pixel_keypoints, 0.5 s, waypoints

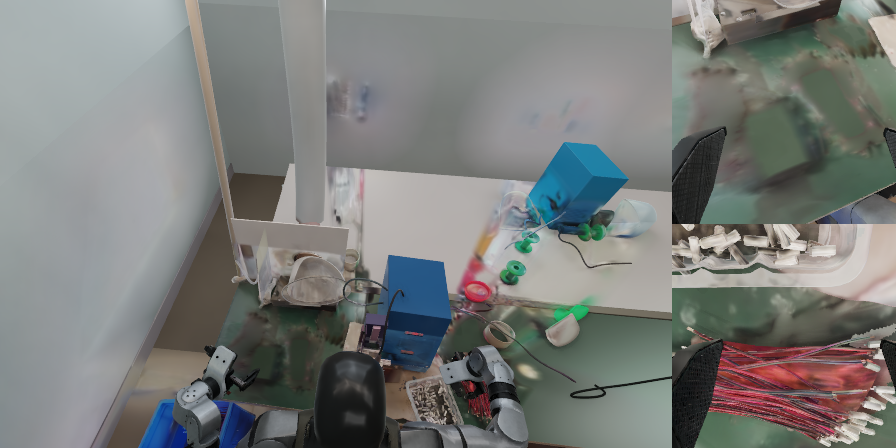R 361 456 931, -10 67 73, -18 -74 65, 82. L -236 354 825, 40 -12 91, 87 35 -34, 82. Camera 1047, 3 -66 -75

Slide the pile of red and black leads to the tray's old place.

R631720527627770524611711529
